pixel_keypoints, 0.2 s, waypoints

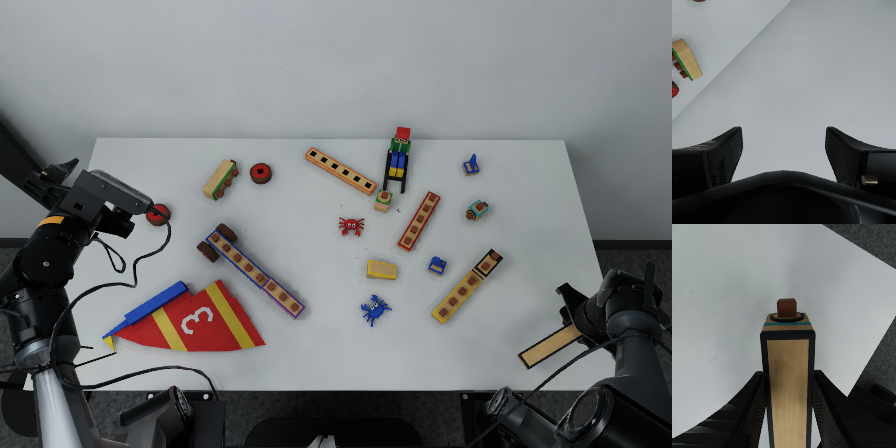R 456 198 794, 17 44 88, 46 76 -46, 31. L -369 -67 652, -12 -59 80, -73 -49 -48, 73. Camera 884, 1 -42 -91

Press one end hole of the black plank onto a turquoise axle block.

R773637498743647493753675501 L235505500232410498294460502
